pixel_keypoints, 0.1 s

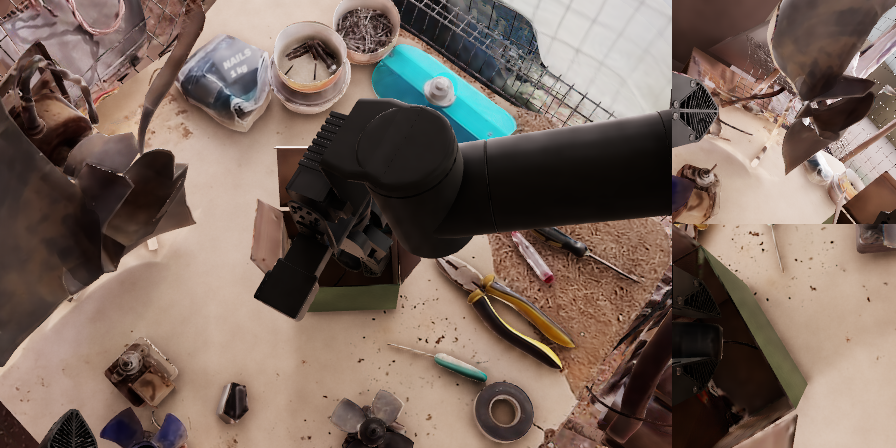R 19 38 812, 12 36 93, -86 -43 27, 36. L -256 194 638, -20 -78 59, 72 28 63, 0. Camera 831, 0 -36 -93

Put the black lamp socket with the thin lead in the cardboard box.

R507499513531561514503540509 L230917500
